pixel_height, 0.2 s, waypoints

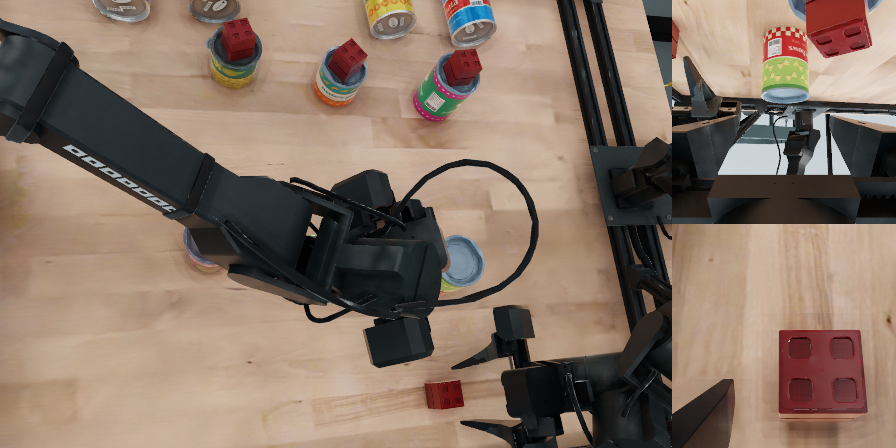R 334 648 -4, -65 76 -9, -12 1 99, 59. L 234 563 129, 77 62 19, -24 0 97, 78. Camera 697, 25 93 28, 97 -26 0

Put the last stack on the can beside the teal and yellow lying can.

R449395025501501500491 L412266134500500500501
